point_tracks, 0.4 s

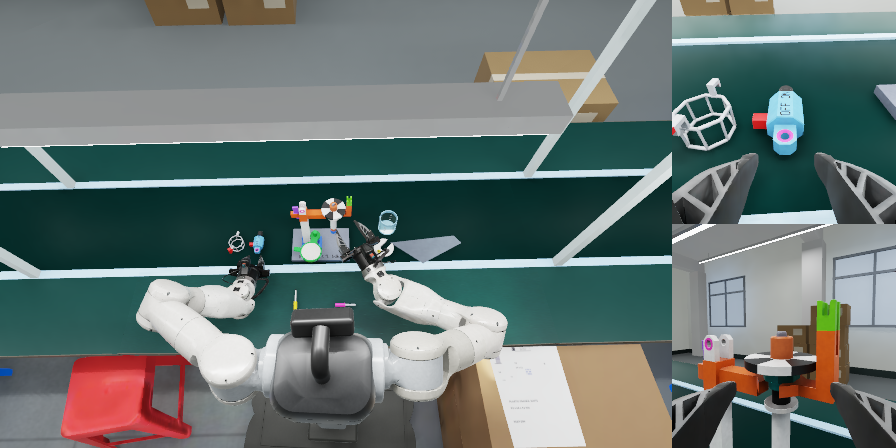R 35 17 1301, -51 -80 31, 86 -45 26, 70. L -316 136 1490, 4 -50 87, 100 3 -3, 42. Camera 1395, -1 -50 -86
0: (365.3, 258.4, 1.264)
1: (334.9, 235.0, 1.290)
2: (357.5, 223.0, 1.313)
10: (246.8, 278.1, 1.385)
11: (262.3, 259.2, 1.489)
12: (246.6, 258.7, 1.491)

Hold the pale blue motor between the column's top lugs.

0: (365.3, 258.4, 1.264)
1: (334.9, 235.1, 1.290)
2: (357.5, 223.0, 1.313)
10: (247.3, 275.7, 1.399)
11: (262.8, 257.1, 1.502)
12: (247.1, 256.5, 1.504)
